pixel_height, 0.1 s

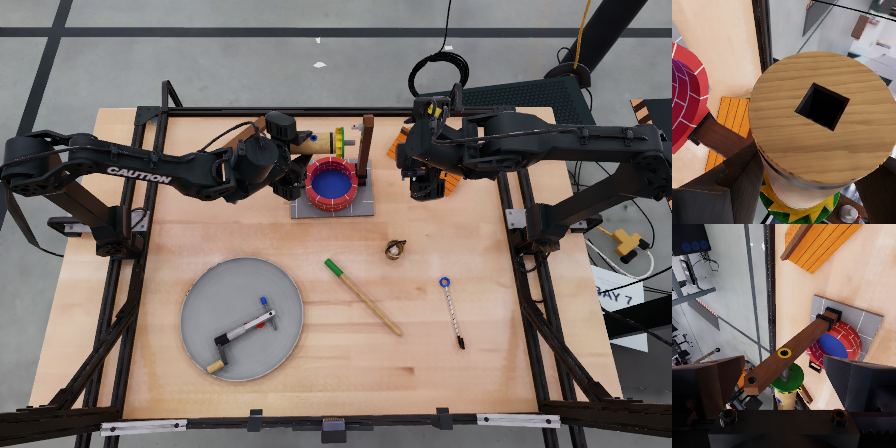R 151 686 429, -37 72 59, 4 65 -76, 79. L -45 746 465, 63 37 68, -1 -87 49, 44. Camera 933, 2 93 36, 100 -2 0

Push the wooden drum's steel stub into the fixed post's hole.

R409145247500500500501 L308143188499499500456
